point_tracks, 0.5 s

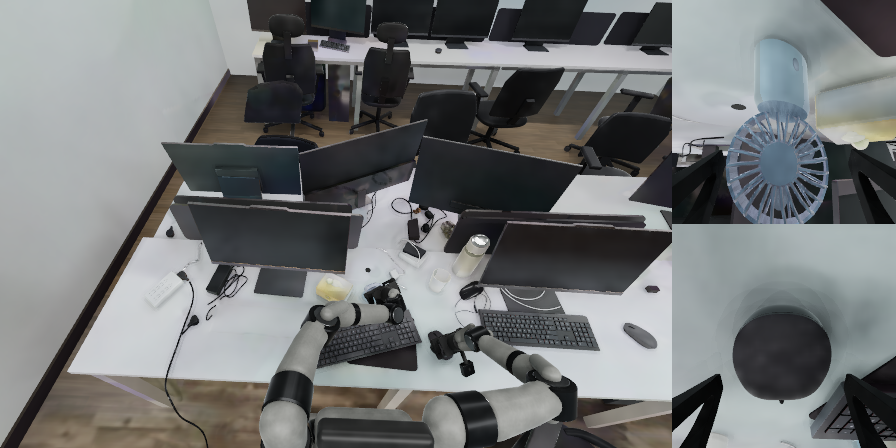R 401 451 1125, -14 43 89, -93 26 -27, 90. L 155 264 1191, -38 3 92, -85 38 -36, 89. Camera 1176, 3 -64 -77
0: (459.0, 341.8, 1.018)
1: (455.0, 339.1, 1.140)
2: (430.6, 349.8, 1.111)
10: (391.8, 296.2, 1.080)
11: (363.8, 296.9, 1.171)
12: (385.9, 284.2, 1.210)

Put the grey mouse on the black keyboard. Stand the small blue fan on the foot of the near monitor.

0: (457.9, 342.4, 1.026)
1: (454.2, 339.2, 1.148)
2: (429.8, 349.8, 1.119)
10: (390.1, 295.4, 1.090)
11: (362.7, 295.9, 1.182)
12: (385.0, 283.4, 1.220)
